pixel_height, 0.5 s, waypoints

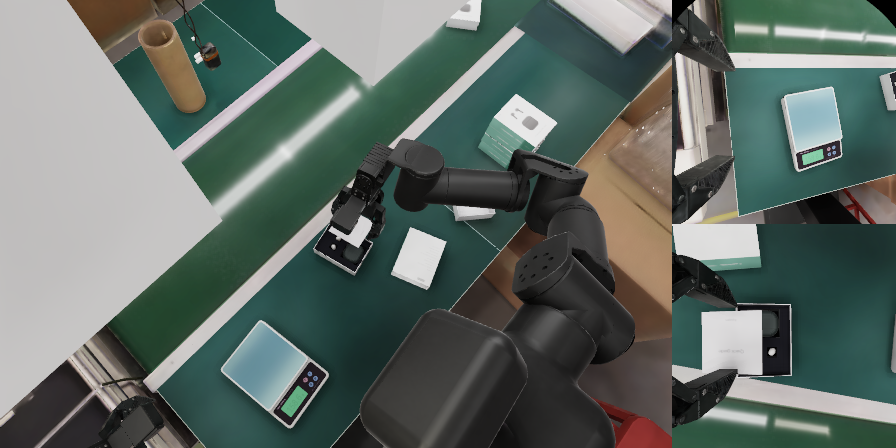R 41 1007 363, -12 98 -18, -85 -1 52, 84. L -317 915 -78, 28 93 25, 65 0 -76, 108. Camera 1075, 0 94 34, 100 0 0

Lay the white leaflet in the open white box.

R343245049500500500495 L173424160500500500501
